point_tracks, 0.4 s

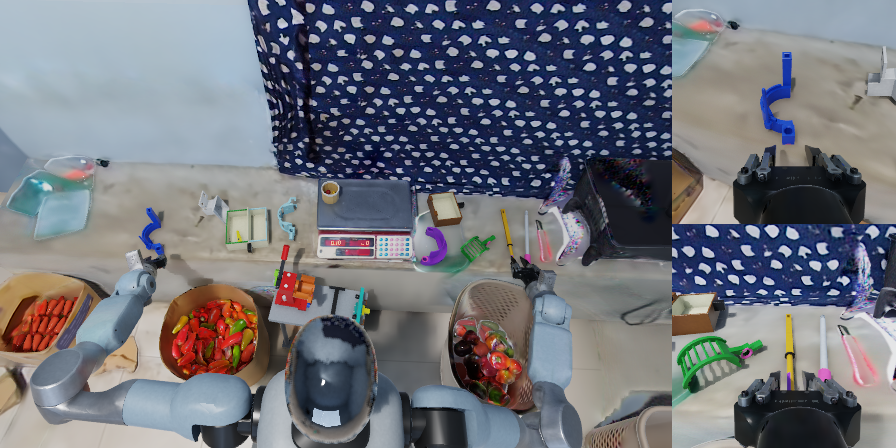R 647 123 1440, 5 -45 89, 100 4 -4, 30. L -636 114 1425, -22 -22 95, 96 -23 17, 41. Camera 1334, 0 -52 -85
0: (529.1, 277.2, 1.333)
1: (509.4, 258.0, 1.441)
2: (523.6, 258.6, 1.439)
10: (149.3, 267.2, 1.311)
11: (165.5, 254.1, 1.430)
12: (147.7, 258.3, 1.420)

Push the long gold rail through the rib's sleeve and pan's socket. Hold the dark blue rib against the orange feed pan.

0: (529.1, 277.2, 1.333)
1: (509.3, 258.0, 1.441)
2: (523.6, 258.6, 1.439)
10: (147.8, 265.7, 1.312)
11: (164.3, 252.9, 1.432)
12: (146.4, 257.6, 1.421)
